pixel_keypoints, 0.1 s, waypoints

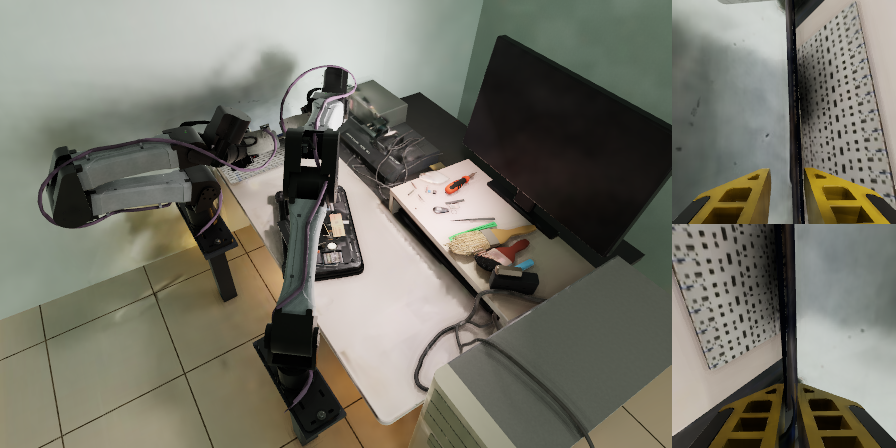R -72 -264 1191, -39 -5 92, -32 -93 -18, 6. L -216 -207 1132, 23 -31 92, 31 92 23, 19. Camera 787, -1 -68 -73

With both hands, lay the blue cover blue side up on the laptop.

R491343500476358499474349501 L385397496408401498402375498
